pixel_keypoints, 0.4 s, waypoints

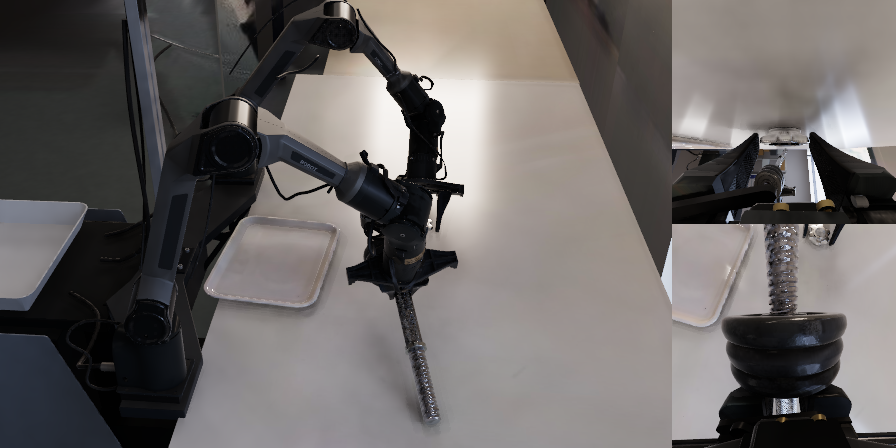R 99 100 1260, 3 52 85, 99 -15 6, 22. L 159 -1 1549, -7 96 -27, 100 5 -5, 64. Camera 841, 0 -85 -53

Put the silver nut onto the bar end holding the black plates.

R567535498558592499571589498 L585411500596500501570498499
